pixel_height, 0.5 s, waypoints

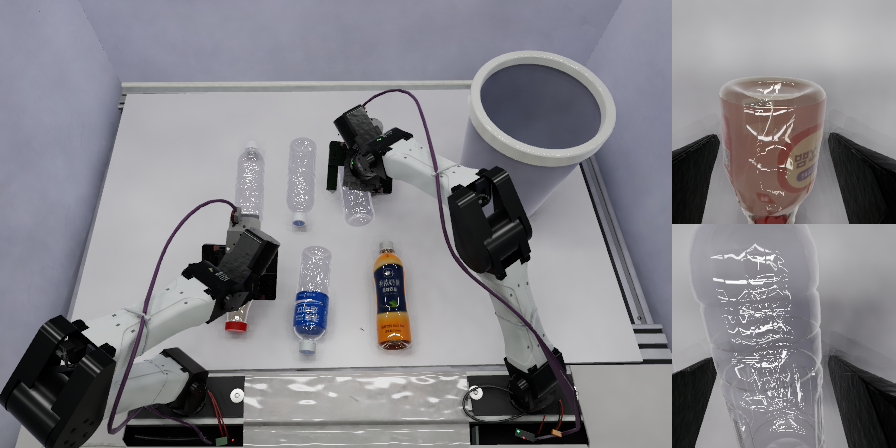R 38 920 611, -17 88 45, 98 18 2, 86. L -188 913 384, -13 78 61, 99 14 2, 85. Camera 945, 0 87 49, 100 0 0

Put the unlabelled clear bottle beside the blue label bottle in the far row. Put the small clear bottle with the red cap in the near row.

R353178059507499504501 L231263120545498469501
